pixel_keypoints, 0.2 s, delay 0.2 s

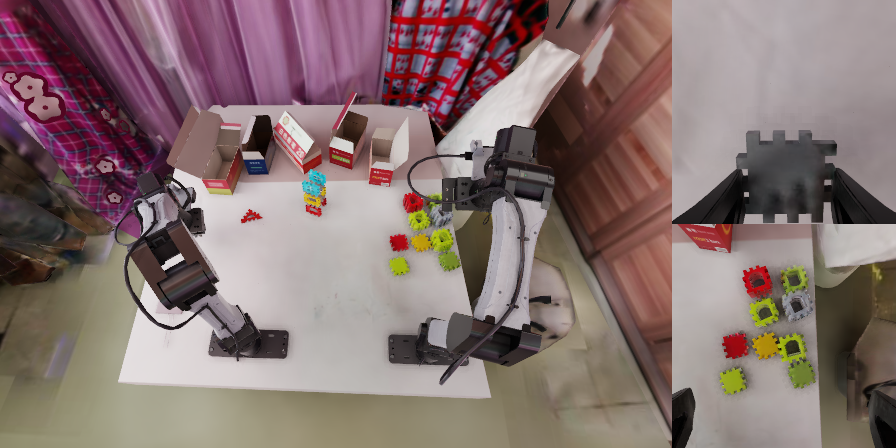R 288 -56 766, 1 3 100, 100 2 -1, 98. L -404 14 989, -3 23 97, 99 -14 7, 50. Camera 944, 0 -47 -88

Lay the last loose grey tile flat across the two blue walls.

R654453500601461500658463500 L357476470384490474362493476
